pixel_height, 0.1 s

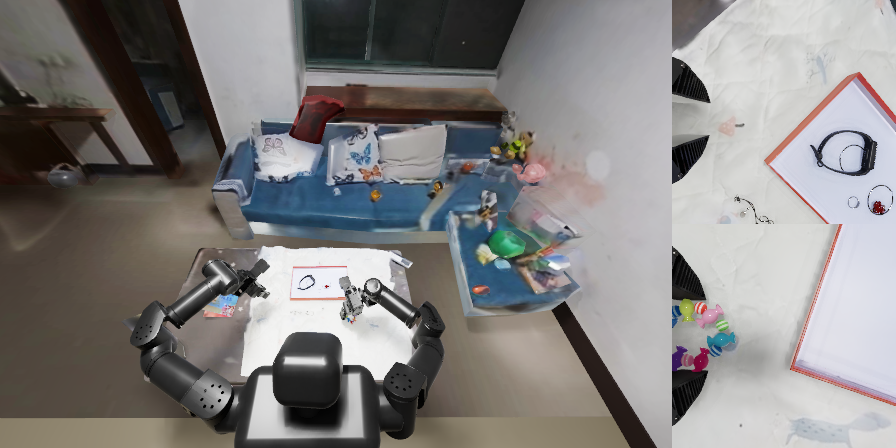R 89 1243 527, -3 99 9, 94 0 35, 55. L -315 1138 589, 26 93 27, 72 0 -70, 26. Camera 1259, 1 74 67, 100 -2 0

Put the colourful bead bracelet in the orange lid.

R351311061500500500482 L265292121500500500501
